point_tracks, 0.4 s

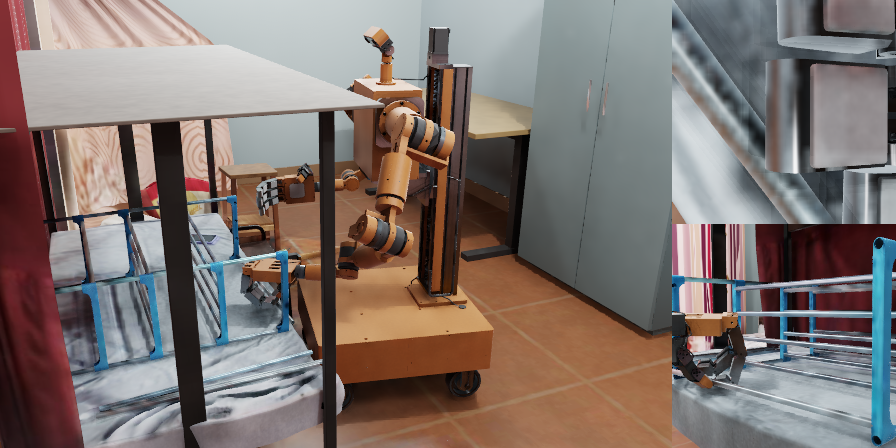R -180 -140 2566, 23 22 -95, 56 -83 -6, 114, tips -130 -31 146, -225 -161 109, -204 -194 105, -174 -219 94. L -212 249 2086, 14 92 38, -82 32 -48, 0, tips -139 69 118, -121 91 111, -67 84 91, -45 108 83. Base. Camera 964, 0 -94 -34
0: (286.3, 183.8, 2.680)
1: (281.5, 202.7, 2.570)
2: (300.2, 174.8, 2.562)
3: (-0.130, -0.031, 0.146)
4: (-0.225, -0.161, 0.109)
5: (-0.204, -0.194, 0.105)
6: (-0.174, -0.219, 0.094)
10: (263.5, 267.9, 2.041)
11: (267.7, 302.1, 2.081)
12: (273.0, 299.8, 2.091)
13: (-0.139, 0.069, 0.118)
14: (-0.121, 0.091, 0.111)
15: (-0.067, 0.084, 0.091)
16: (-0.045, 0.108, 0.083)
base: (0.000, 0.000, 0.000)

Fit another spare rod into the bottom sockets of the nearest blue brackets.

0: (286.3, 183.8, 2.680)
1: (281.6, 202.7, 2.570)
2: (300.2, 174.8, 2.562)
3: (-0.131, -0.031, 0.146)
4: (-0.225, -0.161, 0.110)
5: (-0.203, -0.194, 0.105)
10: (262.4, 267.9, 2.047)
11: (266.8, 301.8, 2.088)
12: (272.1, 299.4, 2.098)
13: (-0.140, 0.069, 0.117)
14: (-0.121, 0.092, 0.112)
